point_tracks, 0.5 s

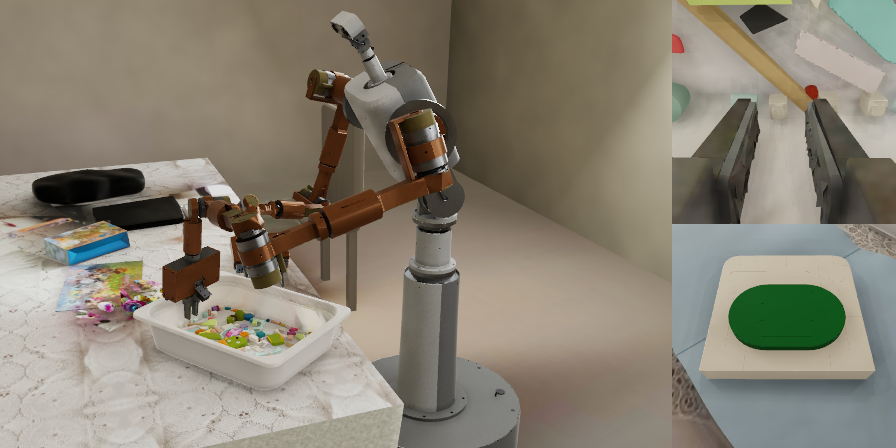R -194 163 2003, 21 81 -55, -97 9 -24, 84. L -362 220 1817, -9 91 40, -55 29 -79, 16. Base. Camera 871, 0 -94 -34
0: (259.0, 247.2, 2.069)
1: (284.0, 281.3, 2.015)
2: (246.6, 285.3, 1.991)
10: (192.0, 269.5, 1.769)
11: (186.2, 314.8, 1.803)
12: (196.2, 309.4, 1.831)
base: (0.000, 0.000, 0.000)

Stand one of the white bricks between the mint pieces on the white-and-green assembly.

0: (259.2, 249.4, 2.066)
1: (284.2, 283.6, 2.013)
2: (246.8, 287.6, 1.988)
10: (191.5, 271.7, 1.772)
11: (185.9, 316.9, 1.807)
12: (195.6, 311.5, 1.834)
